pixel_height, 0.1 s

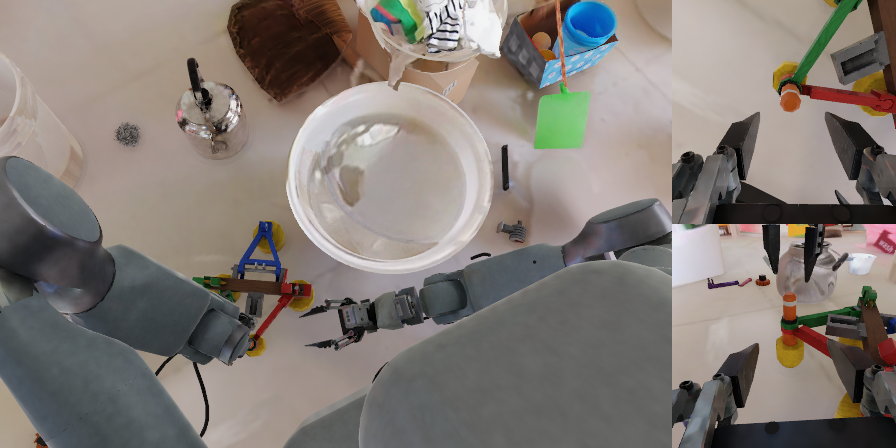R -62 1032 102, -94 29 -18, -21 -7 98, 59. L -189 1005 77, 0 100 0, 49 0 87, 54. Camera 1198, 0 95 31, 100 0 0

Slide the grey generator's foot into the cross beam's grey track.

R316327161515491500501 L244341193500500500502
